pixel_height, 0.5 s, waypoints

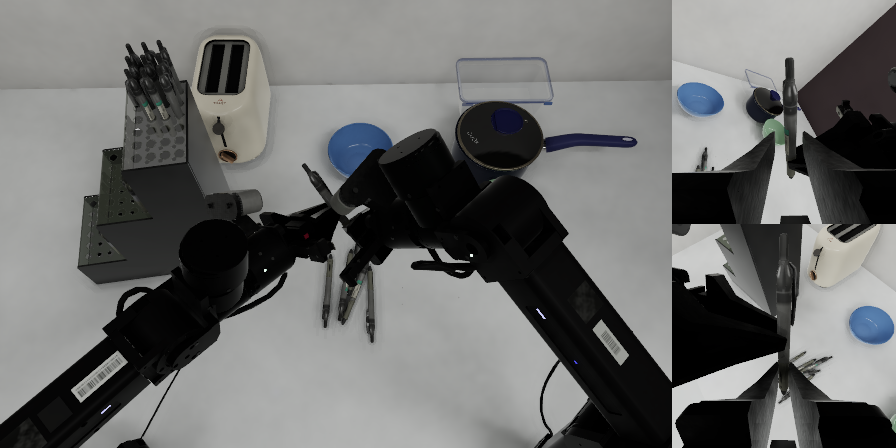R 13 595 290, -55 77 34, 60 7 80, 9. L -17 576 302, 68 24 69, 63 -68 -39, 25. Camera 902, -1 90 44, 100 1 0

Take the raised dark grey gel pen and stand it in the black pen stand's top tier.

R353227307500500500491 L330211328500500500475
